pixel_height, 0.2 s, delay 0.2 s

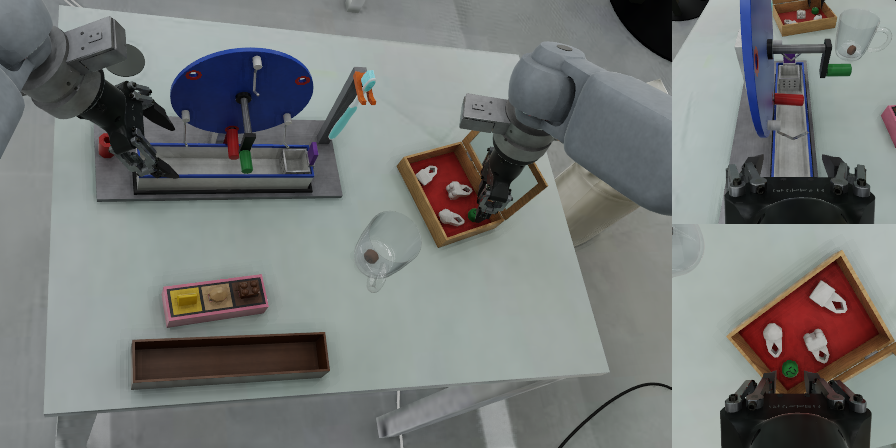R 509 849 493, 20 98 -5, 19 1 98, 33. L 33 808 486, 63 76 12, 18 1 -98, 72. Camera 880, 28 86 44, 95 -31 0

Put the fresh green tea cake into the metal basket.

R475213018500500500499 L173151072500500500501
